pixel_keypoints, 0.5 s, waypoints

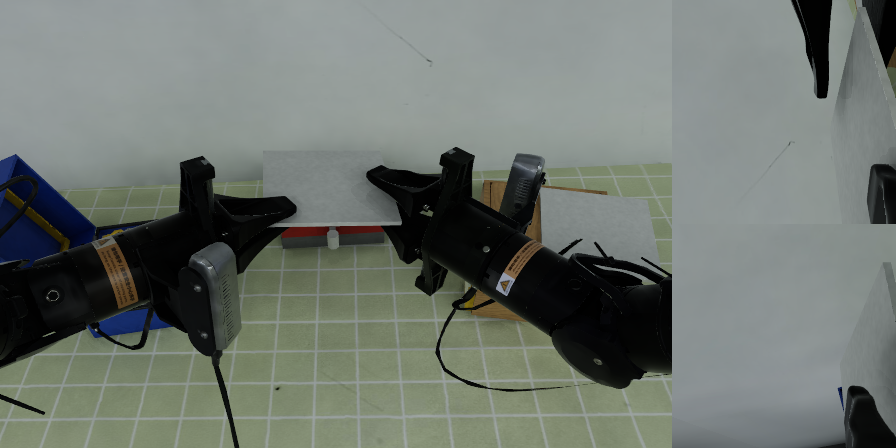R 43 -31 525, -70 -48 53, -6 78 62, 25. L -49 -9 492, 80 -33 50, -6 79 61, 4. Camera 581, -4 -67 -74

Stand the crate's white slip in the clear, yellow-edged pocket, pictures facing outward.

R714598452597460456592521468 L312560500444498497444472503
